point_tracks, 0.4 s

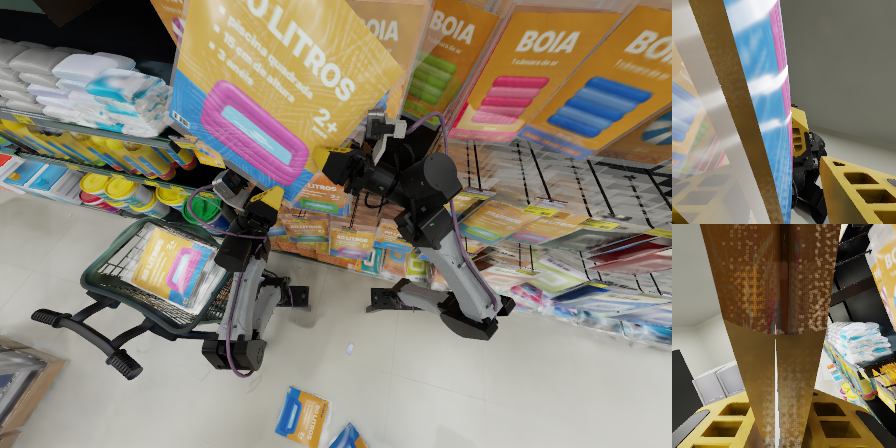R -27 -127 355, -90 -39 -20, 11 -65 75, 17. L -105 -75 399, 66 -50 -56, -7 71 -70, 41. Camera 1731, -1 -43 -90
0: (380.6, 179.4, 0.379)
1: (318.1, 153.4, 0.341)
2: (321.8, 145.1, 0.369)
10: (253.5, 217.4, 0.466)
11: (276.6, 194.5, 0.377)
12: (284.7, 176.2, 0.420)

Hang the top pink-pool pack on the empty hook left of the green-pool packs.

0: (395.9, 170.2, 0.359)
1: (333.1, 137.6, 0.324)
2: (334.6, 132.9, 0.339)
10: (252.5, 231.3, 0.511)
11: (257.9, 206.3, 0.407)
12: (267.6, 183.5, 0.469)
